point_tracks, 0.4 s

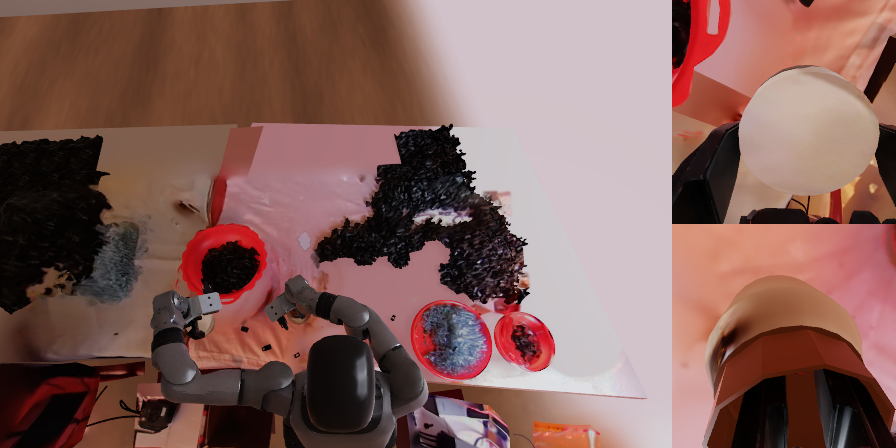R -116 235 1163, -10 43 90, -59 -75 30, 13. L -355 257 1045, 13 47 87, 32 82 -48, 69. Camera 1175, 1 -51 -86
0: (296.4, 293.7, 1.055)
1: (299.1, 309.8, 1.158)
2: (292.7, 300.6, 1.168)
10: (178.0, 309.5, 0.940)
11: (202.4, 338.8, 1.024)
12: (197.2, 306.9, 1.067)

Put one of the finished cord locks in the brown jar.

0: (296.4, 294.9, 1.056)
1: (300.7, 312.3, 1.157)
2: (291.8, 299.6, 1.171)
10: (177.9, 309.5, 0.940)
11: (201.1, 331.2, 1.033)
12: (198.3, 314.0, 1.057)
